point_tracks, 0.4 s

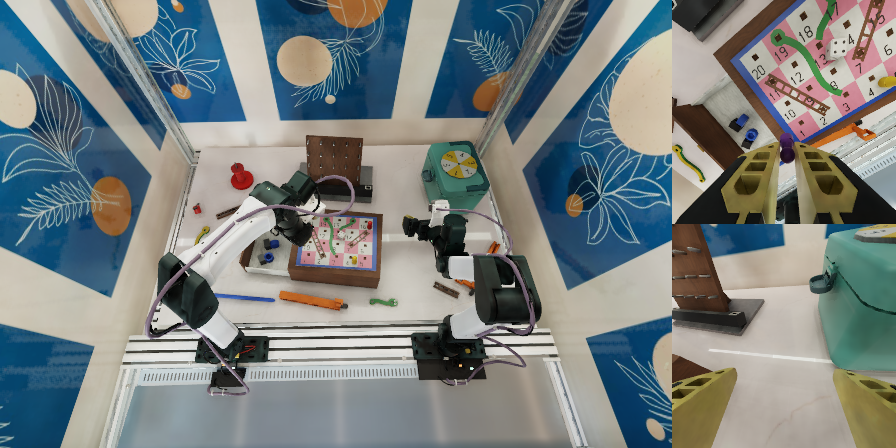R 278 -23 1028, -21 -55 81, 98 -9 20, 93. L -100 35 892, 12 35 93, 78 55 -31, 13. Camera 973, -1 -50 -87
0: (440.0, 238.8, 0.932)
1: (406.0, 218.2, 1.017)
2: (438.4, 215.2, 1.039)
10: (289.1, 221.1, 0.781)
11: (304.5, 239.8, 0.887)
12: (295.8, 233.3, 0.897)

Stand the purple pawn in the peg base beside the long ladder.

10: (265.1, 205.0, 0.786)
11: (281.2, 224.6, 0.894)
12: (275.5, 221.3, 0.900)
